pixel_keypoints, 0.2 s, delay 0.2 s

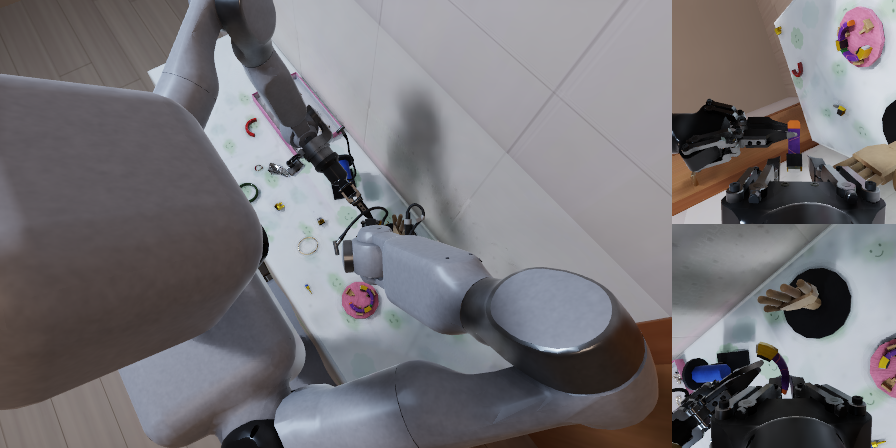R 82 24 934, 3 -10 99, 5 99 10, 9. L 90 -14 936, 62 78 2, 7 -8 99, 29. Camera 1105, 0 -38 -93

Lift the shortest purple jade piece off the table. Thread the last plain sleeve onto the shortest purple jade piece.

R532528509531513508530524507 L503428500532482505532484497
